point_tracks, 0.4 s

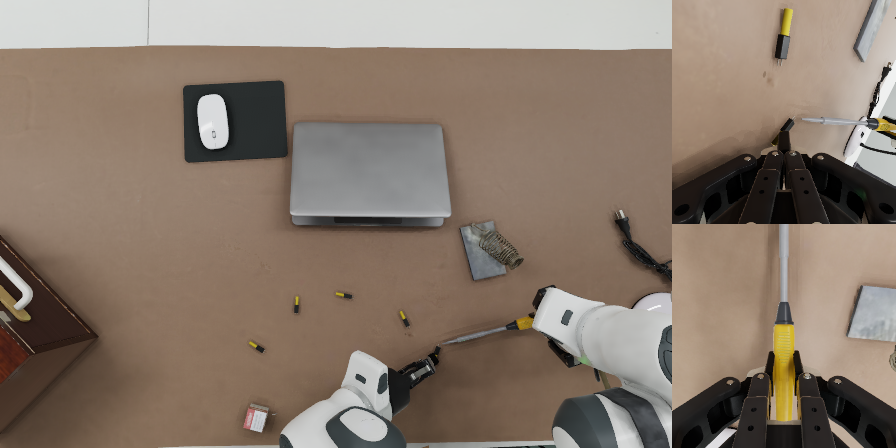R 366 173 777, 1 11 99, -31 -94 10, 19. L 183 262 826, 72 -19 66, 49 -53 -69, 0. Camera 866, 2 -12 -99
0: (575.5, 329.3, 0.658)
1: (543.2, 330.6, 0.775)
2: (535.4, 309.9, 0.779)
10: (391.8, 388.4, 0.747)
11: (435.2, 359.1, 0.819)
12: (428.4, 362.4, 0.833)

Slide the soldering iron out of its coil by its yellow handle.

0: (570.6, 331.9, 0.664)
1: (537.5, 328.1, 0.782)
2: (533.5, 317.4, 0.784)
10: (390.5, 387.9, 0.750)
11: (433.1, 358.6, 0.824)
12: (426.4, 361.9, 0.838)
